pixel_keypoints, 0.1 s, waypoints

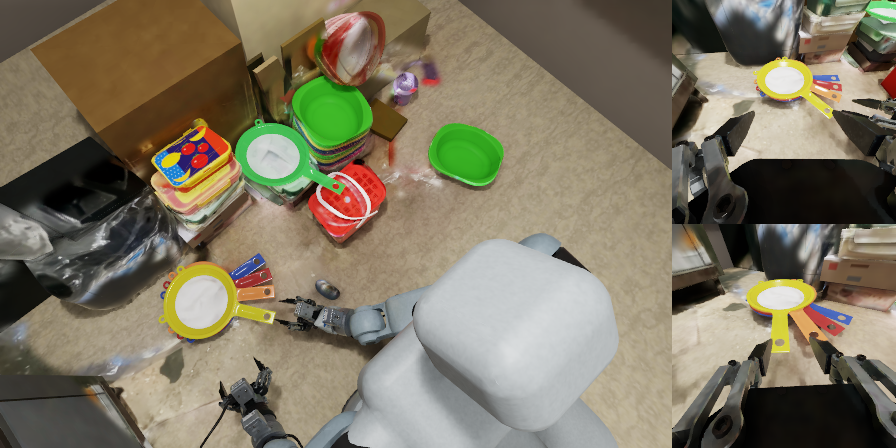R -170 261 1324, -86 -4 51, 22 -92 31, 54. L -260 382 1160, -48 -43 76, 81 -56 19, 101. Camera 1449, 0 -33 -94

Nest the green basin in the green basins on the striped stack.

R501596451462610451468569454 L418765500422693500382738499
